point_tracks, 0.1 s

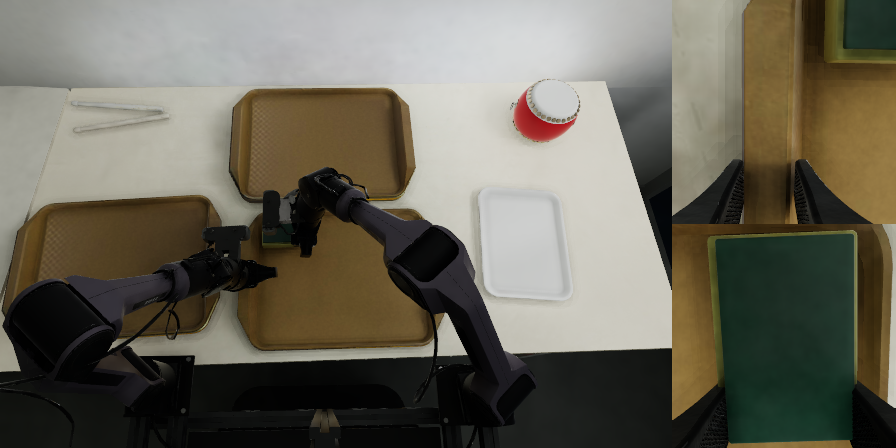R -84 13 968, -27 36 90, -4 -93 36, 56. L -194 107 923, 6 11 99, 100 -6 -5, 27. Camera 942, 2 -36 -93
0: (309.8, 209.1, 0.861)
1: (298.4, 246.3, 0.955)
2: (298.3, 214.2, 0.982)
10: (227.6, 274.2, 0.804)
11: (255.8, 273.6, 0.922)
12: (233.9, 274.8, 0.925)

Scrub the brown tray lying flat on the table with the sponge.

0: (310.3, 224.9, 0.865)
1: (299.2, 251.7, 0.966)
2: (299.2, 236.7, 0.979)
10: (227.6, 274.2, 0.804)
11: (249.4, 273.9, 0.923)
12: (240.1, 274.5, 0.924)
